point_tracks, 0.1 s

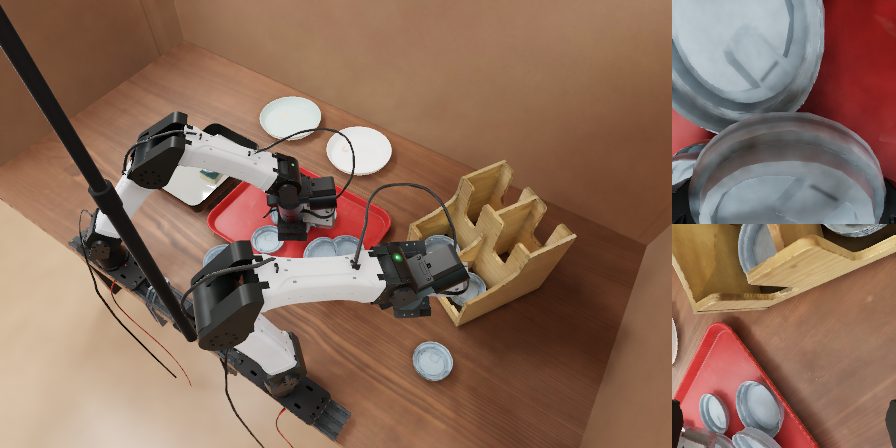R 148 99 909, 21 -4 98, 9 100 2, 95. L -103 -3 1154, -3 28 96, 0 96 -28, 79. Camera 965, 0 -58 -81
0: (407.8, 284.5, 0.791)
1: (408.6, 245.3, 0.908)
2: (413.8, 303.2, 0.910)
10: (291.9, 207.8, 1.039)
11: (294.5, 241.9, 1.140)
12: (295.4, 203.8, 1.168)

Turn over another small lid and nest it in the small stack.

0: (393.6, 257.1, 0.816)
1: (386.7, 203.5, 0.905)
2: (384.5, 256.3, 0.949)
10: (291.9, 206.7, 1.037)
11: (294.9, 239.8, 1.139)
12: (295.5, 203.9, 1.165)
